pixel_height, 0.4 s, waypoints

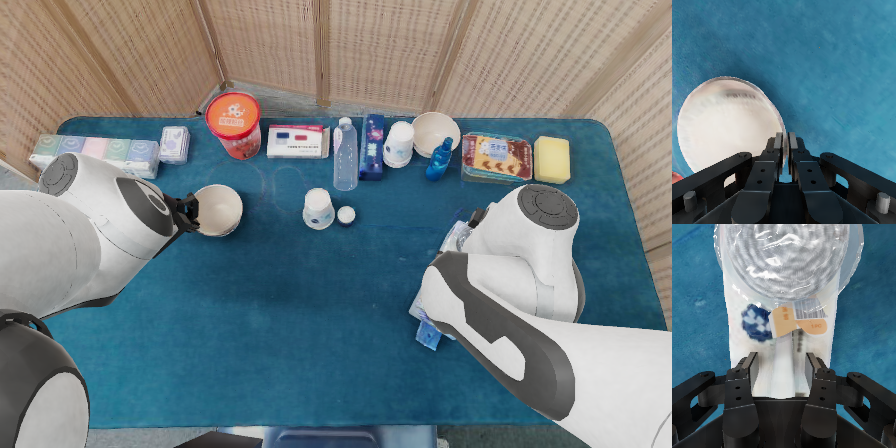R 237 747 159, -4 100 -8, 89 -1 -46, 42. L -301 795 303, 20 97 15, -75 25 -61, 5. Camera 854, 1 93 36, 100 -1 0

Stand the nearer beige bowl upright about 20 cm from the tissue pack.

R461283130501499500499 L187222070500500502496
